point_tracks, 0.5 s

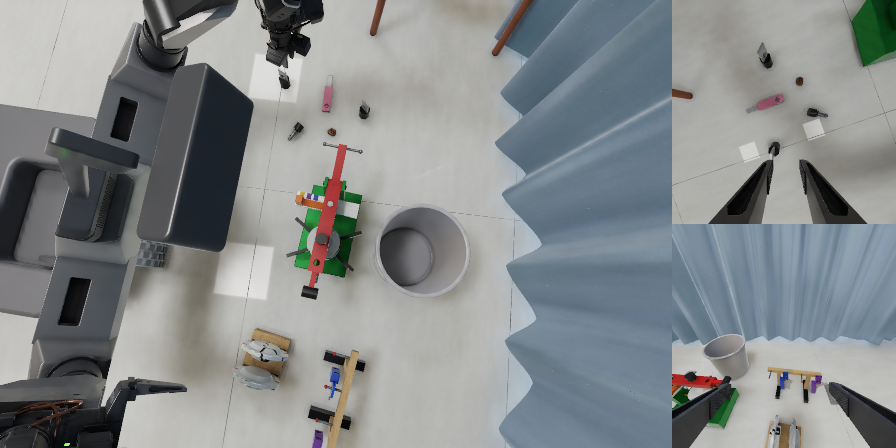R -246 299 519, 83 20 53, -13 98 -16, 94. L -126 -436 921, 1 12 99, -45 89 -10, 26. Camera 1080, 0 -16 -99
0: (72.9, 433.9, 0.455)
1: (179.1, 383.9, 0.528)
2: (163.3, 465.9, 0.509)
10: (281.1, 29.4, 0.802)
11: (284.3, 67.2, 0.919)
12: (292.4, 52.5, 0.924)

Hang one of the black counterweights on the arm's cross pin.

10: (284.7, 36.2, 0.876)
11: (280.9, 67.2, 0.992)
12: (289.5, 54.6, 0.998)
